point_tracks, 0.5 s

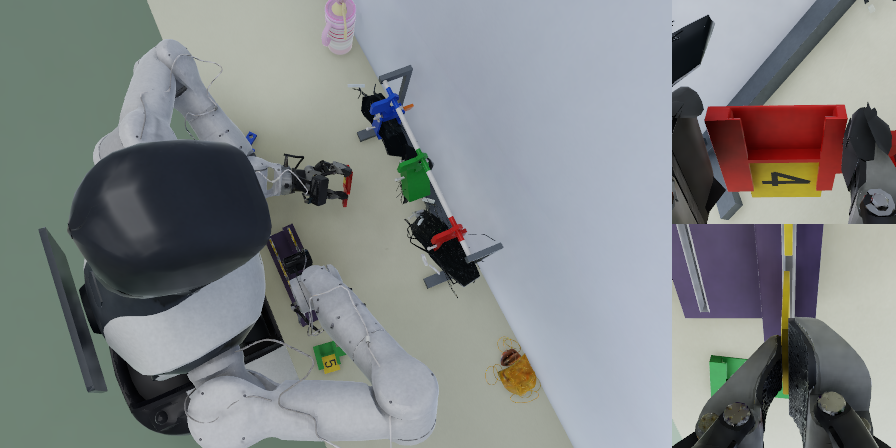R -40 199 1226, -1 25 97, 91 -41 11, 2. L 27 -109 1235, 97 2 22, -11 90 41, 59. Camera 1330, 1 -25 -97
0: (319.6, 295.4, 1.110)
1: (316.8, 301.8, 1.225)
2: (324.6, 298.2, 1.227)
10: (301.1, 180.8, 1.209)
11: (344.4, 196.5, 1.252)
12: (348.0, 168.2, 1.219)

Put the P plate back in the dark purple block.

0: (319.7, 295.7, 1.118)
1: (317.5, 301.8, 1.233)
2: (324.4, 298.6, 1.235)
10: (301.1, 180.8, 1.209)
11: (345.3, 189.5, 1.243)
12: (347.1, 175.7, 1.227)
